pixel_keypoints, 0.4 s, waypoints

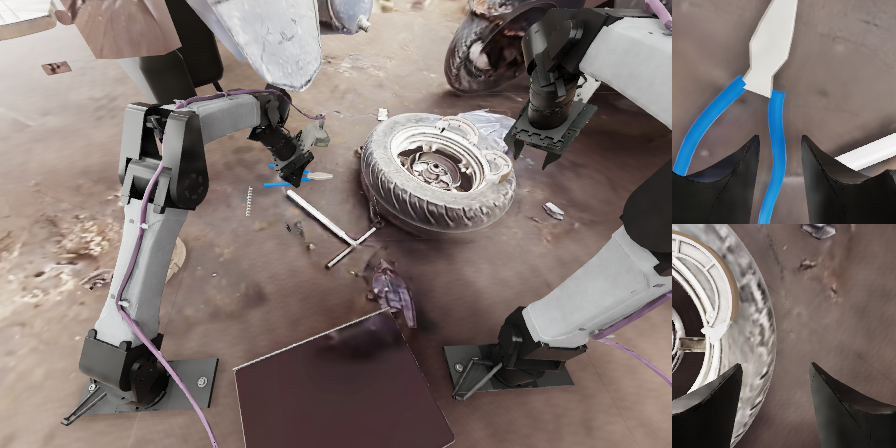R 395 -135 550, 53 27 81, 64 50 -58, 50. L -110 -126 765, 46 40 79, 32 75 -57, 31. Camera 551, 2 -61 -79

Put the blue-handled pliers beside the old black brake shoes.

R699350500676390503716411497 L434394503464440506460425499
